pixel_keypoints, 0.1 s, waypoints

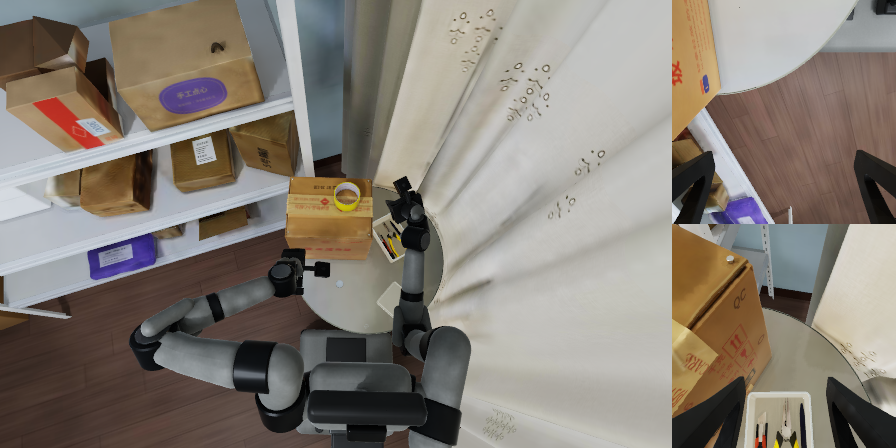R 196 -82 1166, -35 -39 85, 88 -45 15, 51. L -125 160 1081, 1 34 94, -2 94 -34, 89. Camera 1333, 0 -35 -94

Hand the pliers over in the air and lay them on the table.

R573501537549499546571487546 L455564500459603500461551500
